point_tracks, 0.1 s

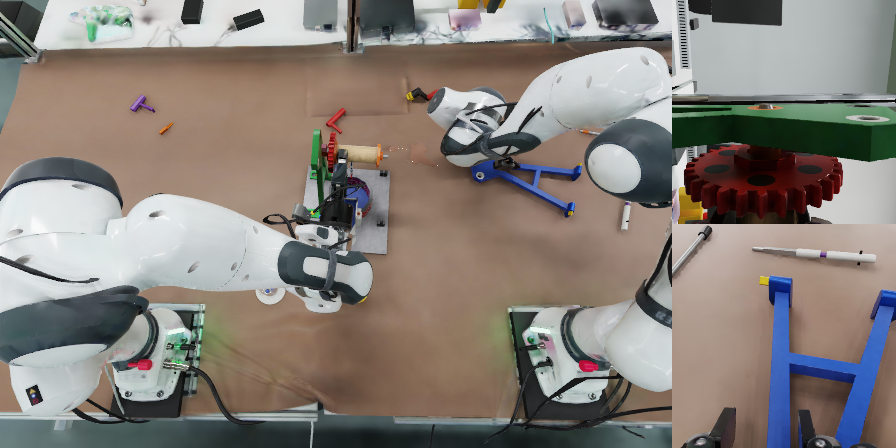R 536 -192 994, 83 33 46, -18 92 -34, 41. L 18 -157 783, 11 -98 16, -5 -17 -99, 36. Camera 930, -3 -33 -94
0: (490.4, 142.1, 0.940)
1: (515.0, 151.2, 1.005)
2: (515.0, 168.6, 0.984)
10: (337.9, 207.1, 0.764)
11: (343.4, 153.2, 0.756)
12: (344.0, 161.8, 0.811)

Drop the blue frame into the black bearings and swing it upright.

0: (493.5, 145.9, 0.941)
1: (517.7, 154.4, 1.007)
2: (518.0, 172.0, 0.986)
10: (337.8, 207.1, 0.764)
11: (343.5, 156.1, 0.774)
12: (343.7, 159.1, 0.794)
